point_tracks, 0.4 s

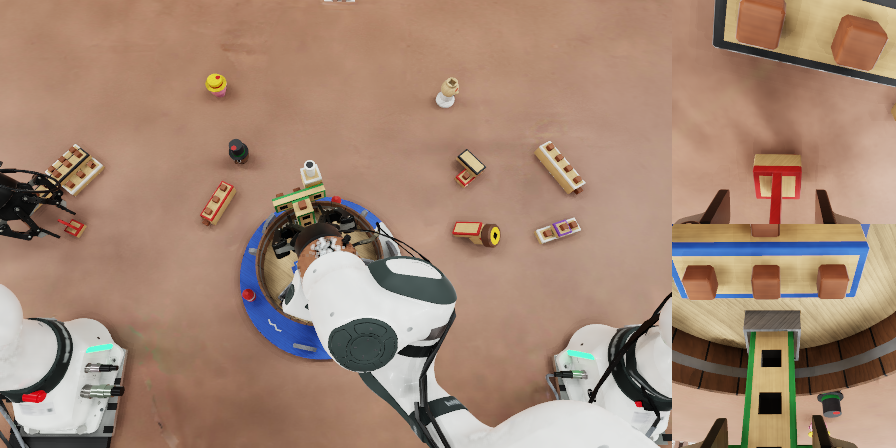R -55 -14 711, -24 -39 89, -94 33 -11, 55. L -601 -1 860, 47 46 75, 39 -87 29, 55. Camera 849, 0 -32 -95
0: (319.2, 245.2, 0.605)
1: (325.2, 209.3, 0.715)
2: (286.1, 223.1, 0.707)
10: (1.8, 195.1, 0.770)
11: (72.6, 208.8, 0.871)
12: (52.3, 238.5, 0.849)

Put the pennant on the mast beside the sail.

0: (322.9, 254.2, 0.578)
1: (328.6, 215.4, 0.689)
2: (287.8, 229.9, 0.681)
10: (13.4, 198.9, 0.789)
11: (81.2, 212.2, 0.890)
12: (61.0, 241.4, 0.868)
